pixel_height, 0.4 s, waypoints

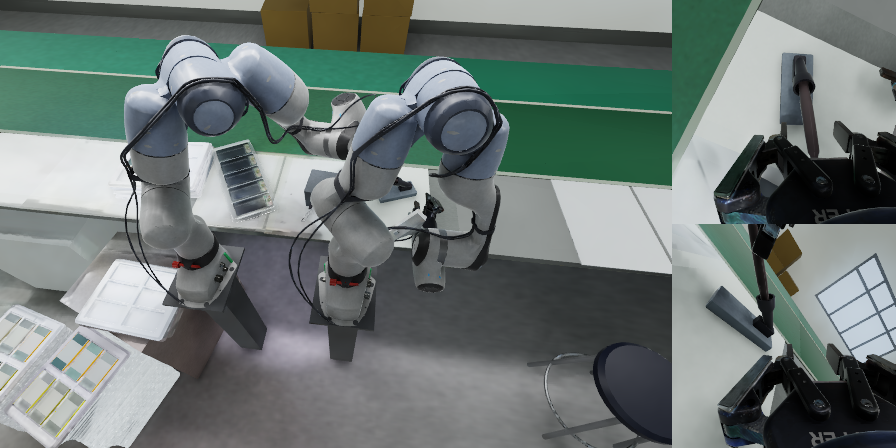R 294 830 682, 12 11 99, 58 -81 2, 47. L 156 818 784, 40 92 4, 31 -9 -95, 62. Camera 941, 0 82 57, 100 0 0

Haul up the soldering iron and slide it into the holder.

R422200110500500500499 L380161190500500500501
